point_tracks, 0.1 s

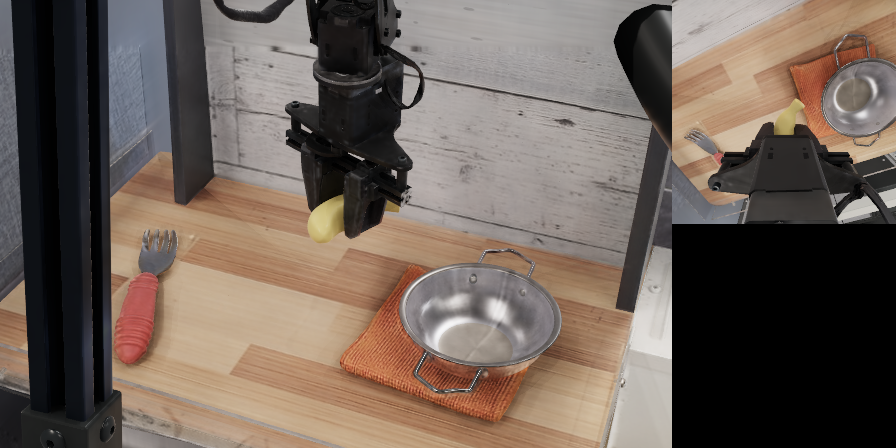R 4 -12 641, 0 81 58, 71 42 -57, 19. Camera 437, 0 -82 -57
0: (344.6, 28.3, 0.571)
1: (321.1, 192.9, 0.653)
2: (365.5, 218.3, 0.630)

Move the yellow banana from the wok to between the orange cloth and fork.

0: (265.4, 29.8, 0.598)
1: (260.6, 194.9, 0.673)
2: (281.8, 206.9, 0.661)
